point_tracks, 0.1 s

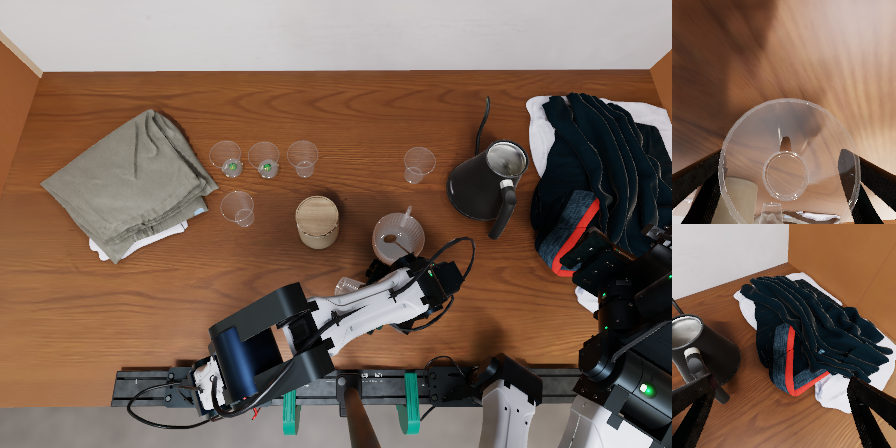R 417 41 535, 50 -50 71, 81 55 -19, 95. L 52 145 746, -30 15 94, -50 82 -29, 81. Camera 786, 0 -33 -94
0: (626.4, 306.0, 0.450)
1: (584.4, 230.2, 0.546)
2: (660.1, 274.8, 0.524)
10: (387.1, 297.5, 0.633)
11: (349.2, 317.3, 0.731)
12: (373.2, 273.8, 0.760)

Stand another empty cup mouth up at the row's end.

0: (626.4, 305.7, 0.450)
1: (584.2, 230.1, 0.546)
2: (660.2, 274.7, 0.524)
10: (384.5, 298.4, 0.636)
11: (347.3, 317.1, 0.734)
12: (370.0, 276.3, 0.763)
